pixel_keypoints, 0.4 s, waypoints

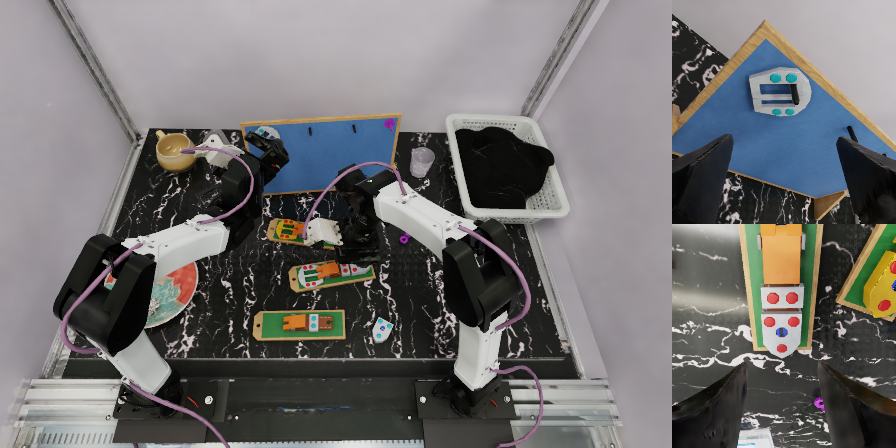R 55 69 912, -27 56 78, -21 -83 52, 54. L -162 -161 884, -9 -78 62, 71 -49 -51, 83. Camera 889, 2 -54 -84

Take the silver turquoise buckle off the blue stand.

R541502502527565501520524501 L428453505446376506415417507
